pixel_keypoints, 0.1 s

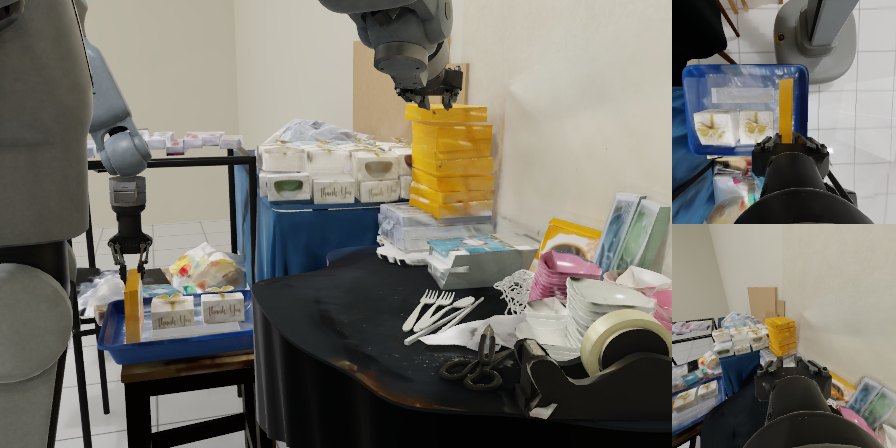R 156 -180 942, 28 16 95, 95 6 -29, 25. L -451 140 1366, -3 97 24, -97 3 -25, 24. Camera 379, 0 -97 -24

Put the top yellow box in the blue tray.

R590280500585325501618325499 L297519501292596502306596499
